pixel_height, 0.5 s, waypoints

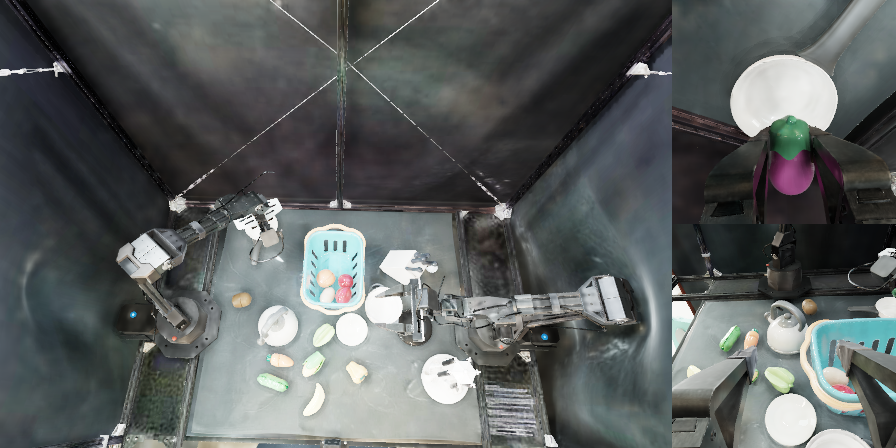R 110 972 210, -98 19 2, 2 0 100, 62. L -250 1152 544, -10 98 16, -87 -1 -49, 24. Camera 1241, 0 91 42, 100 0 0

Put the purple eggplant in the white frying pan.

R379310268500500500501 L264228040497499501476
